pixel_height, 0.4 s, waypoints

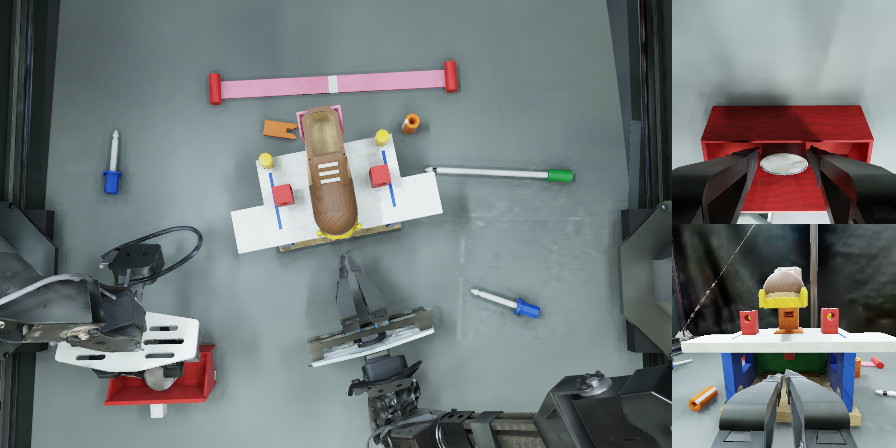R 10 643 -2, -28 -12 95, 96 3 29, 0. L -228 676 -139, 1 92 -40, 100 0 3, 37. Camera 714, -1 100 7, 100 1 0

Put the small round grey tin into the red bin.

R348261072500500499500 L160370033500500502511
